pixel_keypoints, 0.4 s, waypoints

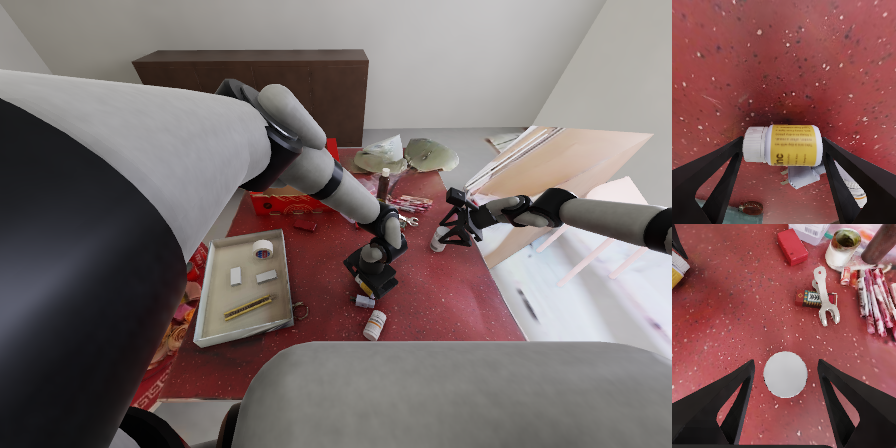R 309 23 682, -61 38 70, 34 -67 66, 66. L 81 157 616, -2 70 71, 63 57 -54, 80. Base. Camera 575, 0 -69 -72

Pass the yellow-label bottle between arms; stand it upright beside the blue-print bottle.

R667466439619513442619478453 L540548506542601525526577490 B500500499
